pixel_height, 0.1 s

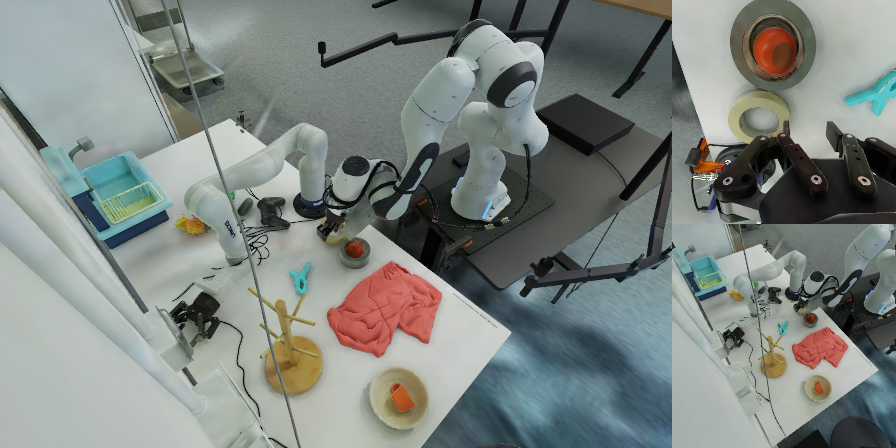R -22 948 776, -21 97 13, -67 -5 -74, 50. Camera 1049, 0 76 65, 100 0 0

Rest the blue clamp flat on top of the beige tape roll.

R322242095494520495501
